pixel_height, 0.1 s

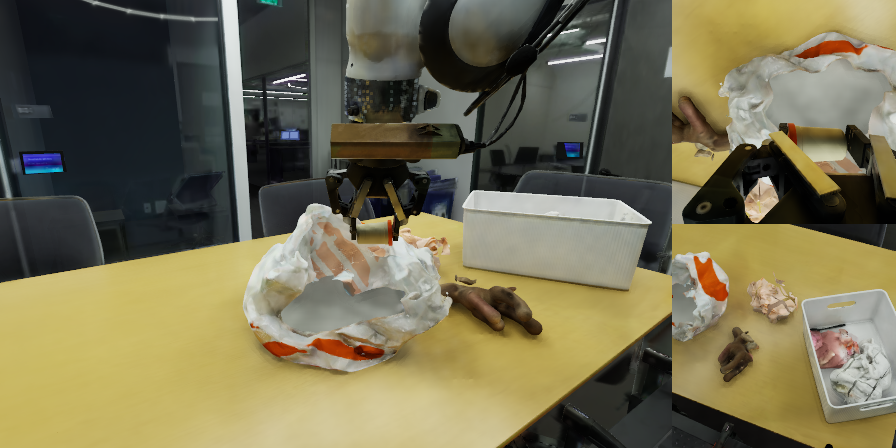R 56 150 514, 0 97 26, -100 -1 6, 53. Camera 351, 0 26 97, 100 0 0

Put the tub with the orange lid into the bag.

R366232204502502498460
